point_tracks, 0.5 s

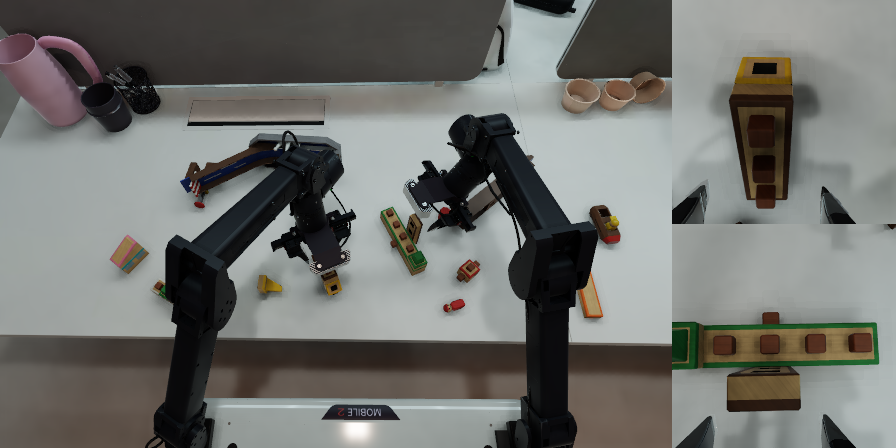R 189 -15 874, -43 58 70, -39 -81 43, 54. L -33 61 856, 13 66 74, -92 35 -15, 56. Camera 865, -4 -46 -89
0: (462.3, 179.9, 0.791)
1: (434.6, 231.6, 0.858)
2: (417.4, 203.1, 0.890)
10: (309.7, 214.3, 0.767)
11: (302.7, 260.4, 0.851)
12: (337.2, 246.9, 0.862)

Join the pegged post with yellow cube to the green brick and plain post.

0: (456.3, 186.0, 0.801)
1: (429.5, 236.7, 0.869)
2: (412.5, 207.9, 0.901)
10: (310.9, 220.6, 0.783)
11: (304.5, 265.0, 0.867)
12: (338.0, 251.7, 0.878)
